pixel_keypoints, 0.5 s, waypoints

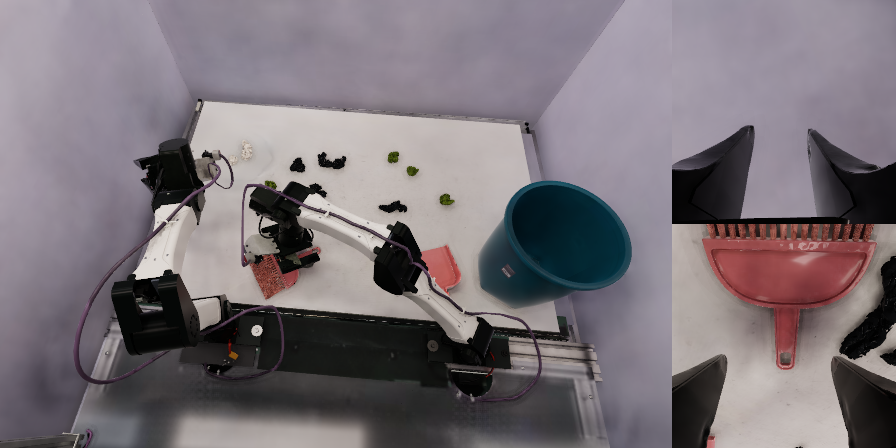R -93 75 960, -16 57 81, -47 -76 44, 82. L -455 -129 860, -66 -39 64, 9 81 58, 42. Camera 947, 1 -46 -89

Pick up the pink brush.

R468516534475572537458524535 L327444496314438497302400491
